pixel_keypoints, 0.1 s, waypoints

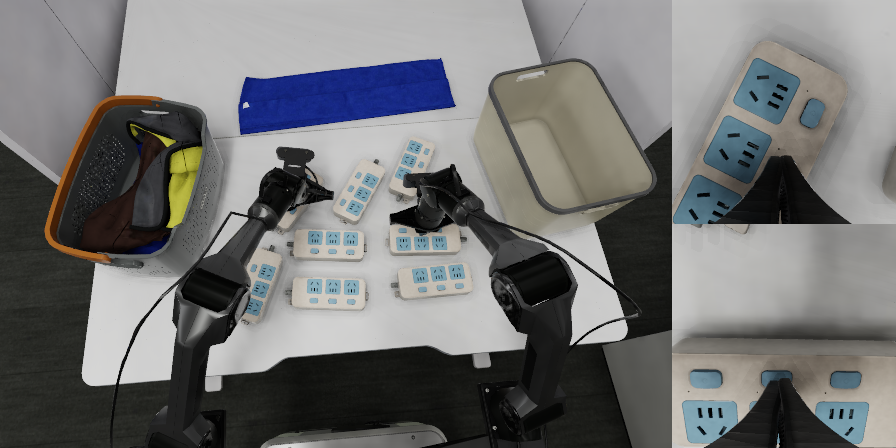R 199 12 1022, 2 37 93, 100 -4 -1, 0. L -82 -74 1053, 6 -2 100, 99 12 -6, 0. Camera 1004, -2 -37 -93

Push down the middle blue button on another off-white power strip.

R588468466574496472582496473 L459456519471463517463462516
